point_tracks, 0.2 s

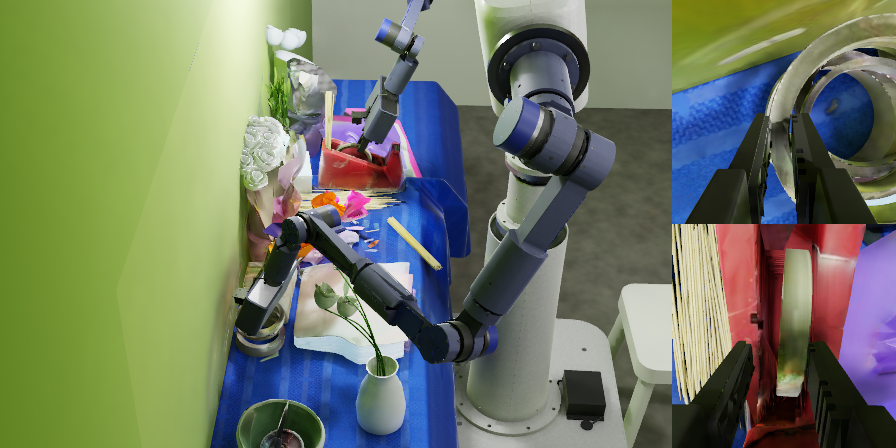R 61 -186 2570, -40 71 58, 5 -62 78, 23. L -163 200 2147, -31 66 68, 38 -57 73, 9. Camera 1552, 0 -79 -62
0: (384.2, 104.6, 2.500)
1: (362.0, 149.5, 2.553)
2: (362.5, 139.1, 2.587)
10: (269.0, 288.3, 2.066)
11: (255.4, 321.9, 2.158)
12: (249.0, 331.5, 2.137)

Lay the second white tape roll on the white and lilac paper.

0: (389.9, 95.2, 2.482)
1: (367.2, 140.3, 2.536)
2: (367.9, 130.0, 2.569)
10: (269.2, 279.2, 2.043)
11: (254.4, 315.0, 2.132)
12: (250.0, 321.6, 2.117)
